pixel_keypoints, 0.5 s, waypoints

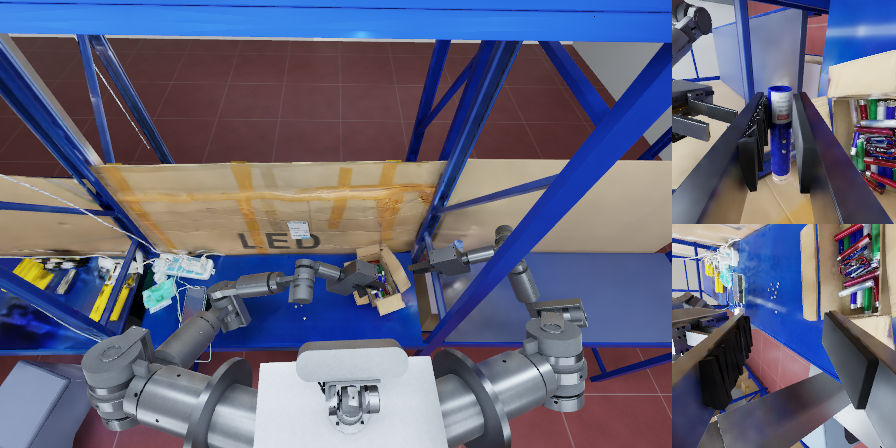R 276 159 1169, -82 28 50, 57 36 74, 42. L 150 214 1145, 81 31 50, -58 49 65, 13. Camera 1299, 1 -57 -82

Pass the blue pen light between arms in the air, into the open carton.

R583564501548574494554581487 L516582500541595497546592503
